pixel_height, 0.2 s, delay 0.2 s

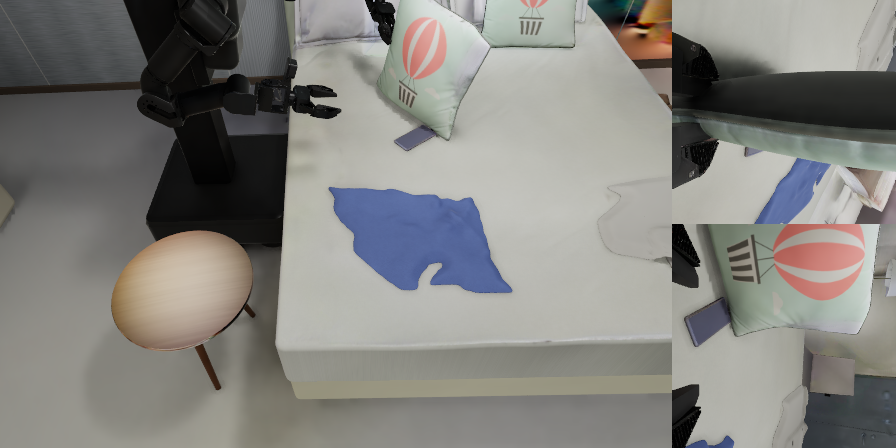R -21 883 1279, 96 24 15, 16 -3 -99, 82. L 189 895 1686, 32 50 -81, -83 -27 -49, 20. Camera 1110, -3 76 65, 100 5 0

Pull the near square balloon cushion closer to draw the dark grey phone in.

R342103227500500500500 L393042211496487506480
